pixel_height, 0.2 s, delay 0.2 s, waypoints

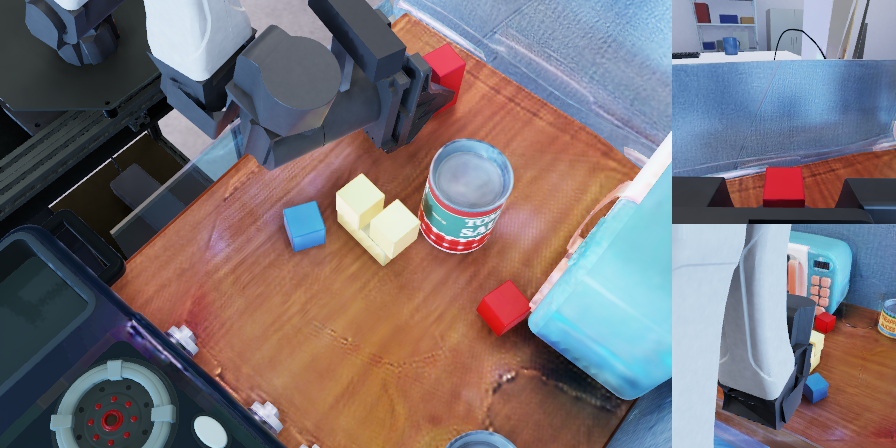R 95 526 410, 84 11 54, 54 0 -84, 26. Camera 552, 0 89 45, 100 0 0

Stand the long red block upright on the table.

R434088026500499500518
